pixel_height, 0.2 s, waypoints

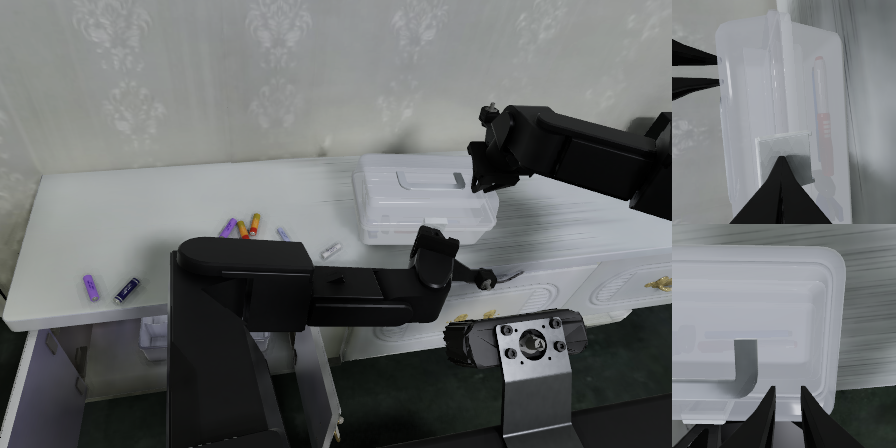R 332 555 629, -2 97 23, 99 -1 12, 19. L 252 610 555, 28 21 94, -6 98 -21, 0. Base. Camera 1022, 9 73 67, 99 -12 0

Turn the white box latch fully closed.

R481191458497500499501 L434230415501499500500 B500500500
